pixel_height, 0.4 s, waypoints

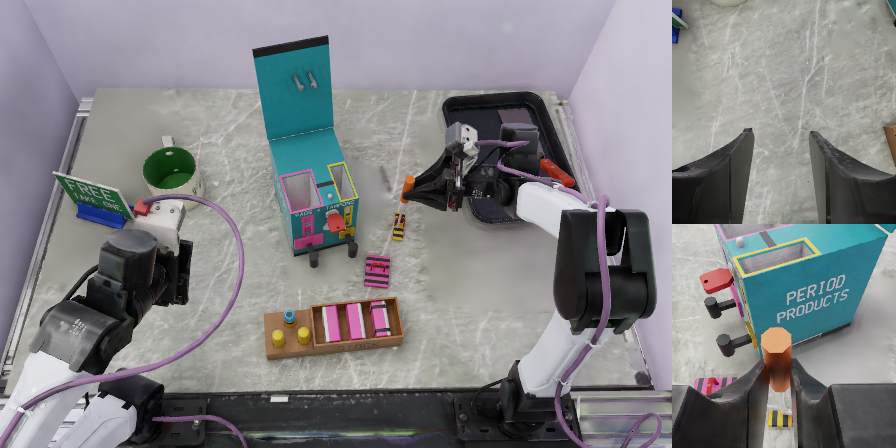R 154 815 545, -98 13 13, 13 -1 99, 16. L -239 794 373, 12 61 78, 99 1 -15, 40. Camera 975, 2 87 50, 100 -3 0

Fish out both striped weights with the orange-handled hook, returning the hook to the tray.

R409201161500500499484 L267293170455493483499
